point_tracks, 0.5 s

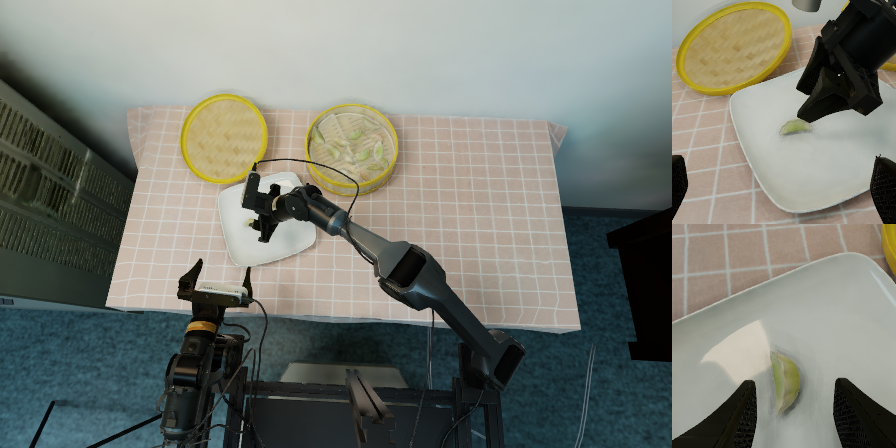R -204 -18 908, -63 13 77, 15 -95 28, 41. L -248 100 788, 5 -76 65, 98 16 10, 99. Camera 917, 0 -32 -95
0: (280.0, 209.6, 0.816)
1: (253.3, 228.5, 0.899)
2: (258.5, 205.7, 0.917)
10: (208.5, 319.7, 0.710)
11: (251.2, 273.0, 0.794)
12: (196.5, 265.2, 0.782)

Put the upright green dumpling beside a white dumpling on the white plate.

0: (329.4, 177.7, 0.779)
1: (298.6, 191.7, 0.873)
2: (314.6, 175.1, 0.895)
